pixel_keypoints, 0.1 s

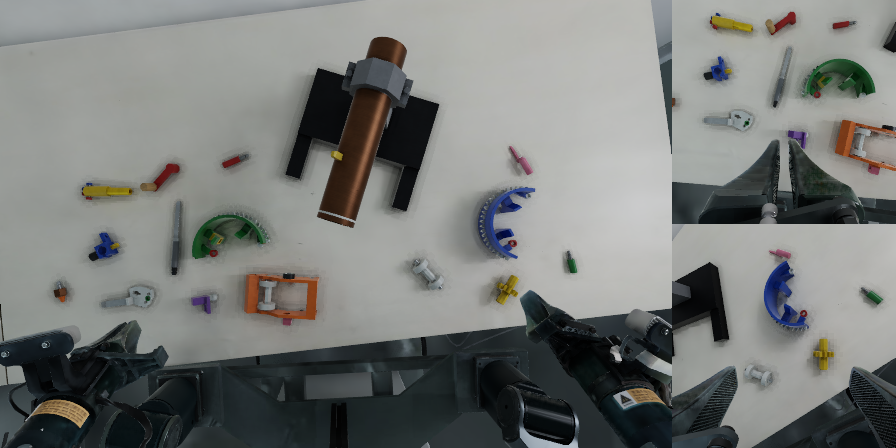R 316 132 492, -3 -48 88, 82 49 29, 100. L -299 155 490, -6 -39 92, 97 -23 -3, 10. Camera 696, -1 -2 -100

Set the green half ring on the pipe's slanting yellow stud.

R780749500 L246734501318628502287648511
